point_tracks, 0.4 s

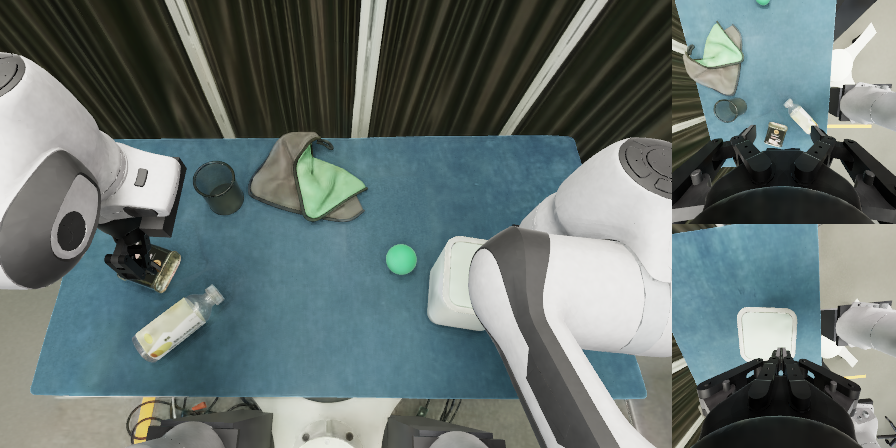R 256 86 621, -2 40 92, -15 90 -40, 1. L -259 21 595, 1 39 92, -5 92 -39, 85. Camera 869, 0 -39 -92
0: (539.8, 253.8, 0.511)
1: (502.4, 273.3, 0.625)
2: (502.5, 286.7, 0.617)
10: (118.7, 202.8, 0.484)
11: (151.9, 272.8, 0.574)
12: (167.6, 206.0, 0.615)

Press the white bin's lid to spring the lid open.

0: (540.9, 258.5, 0.512)
1: (504.6, 277.1, 0.626)
2: (504.6, 289.6, 0.618)
